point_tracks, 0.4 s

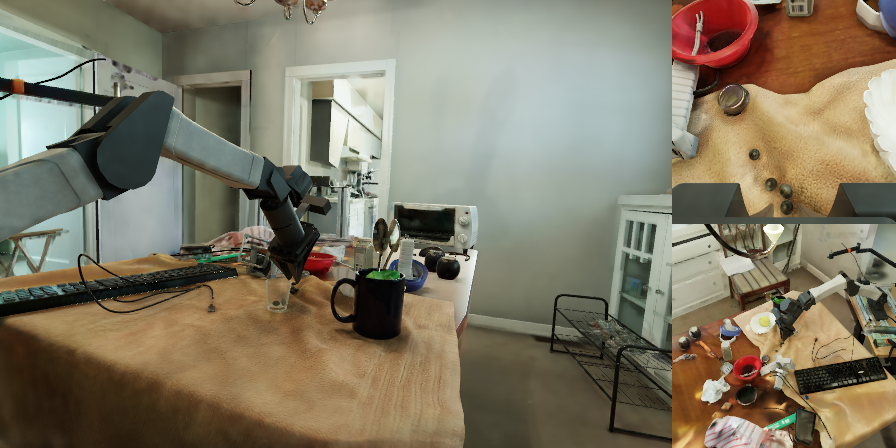R -96 118 742, 23 69 69, 84 22 -50, 21. Camera 235, 5 -99 -9
0: (273.7, 242.1, 0.660)
1: (285.9, 274.6, 0.752)
2: (300.1, 280.1, 0.732)

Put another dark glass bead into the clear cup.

0: (273.8, 253.0, 0.664)
1: (285.1, 285.1, 0.755)
2: (299.2, 291.0, 0.735)
